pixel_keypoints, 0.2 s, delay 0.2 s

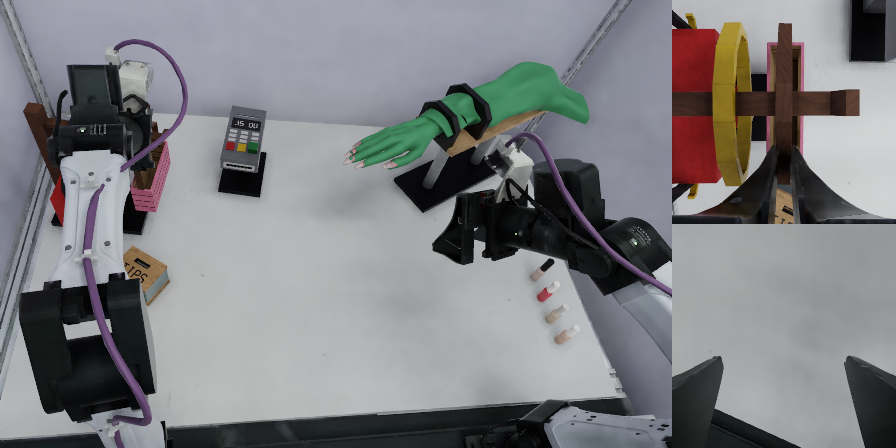R 196 20 773, -55 -17 82, 84 -16 52, 88. L -324 -118 807, -11 -28 95, 98 11 14, 10. Camera 859, 18 -57 -80

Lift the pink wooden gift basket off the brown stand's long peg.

R689545500 L283375441314364449300361450
